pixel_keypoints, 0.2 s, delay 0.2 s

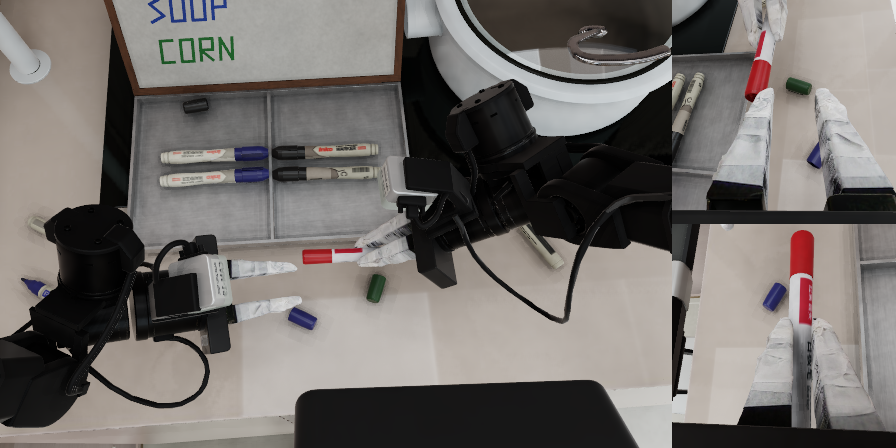R 31 29 593, -82 33 46, -5 -85 52, 13. L -50 59 564, 92 -9 39, 17 97 -16, 27. Camera 684, 0 -35 -94

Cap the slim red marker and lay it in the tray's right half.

R615438568515504574514481559 L346637503473631513458558519
